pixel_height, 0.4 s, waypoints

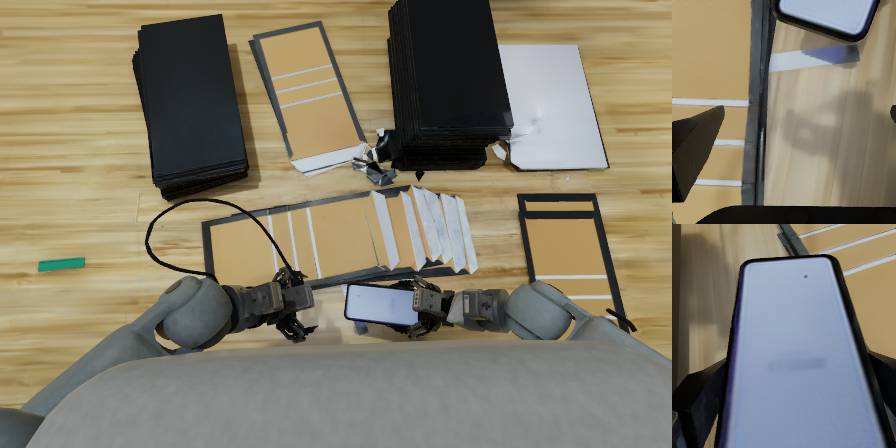R 144 810 66, -70 71 10, 13 0 99, 84. L -24 782 72, 53 84 13, 23 1 -97, 101. Camera 946, 3 95 30, 100 -3 0

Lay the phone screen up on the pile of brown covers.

R427309132500542502458 L270295156499450500501
